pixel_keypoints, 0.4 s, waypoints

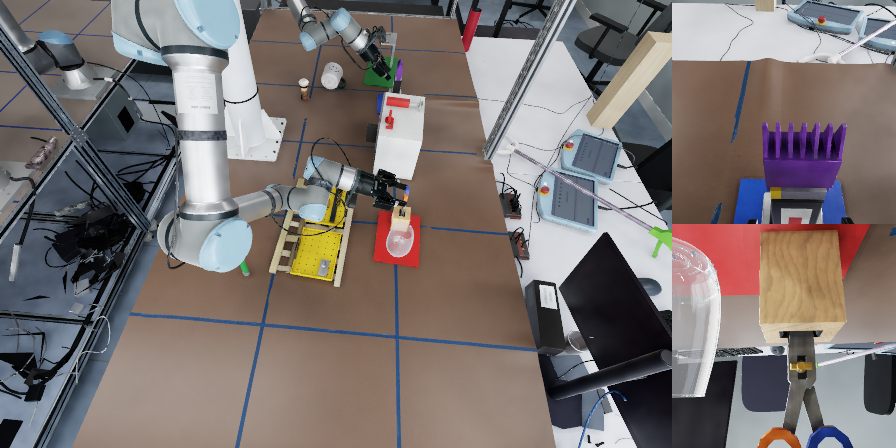R 219 -91 1100, 95 27 13, 16 -82 55, 66. L 229 -656 1505, 70 46 55, -7 81 -58, 59. Camera 1014, 1 -57 -82

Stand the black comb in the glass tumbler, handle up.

R524438496558473493561436501 L534247500552283502552271497
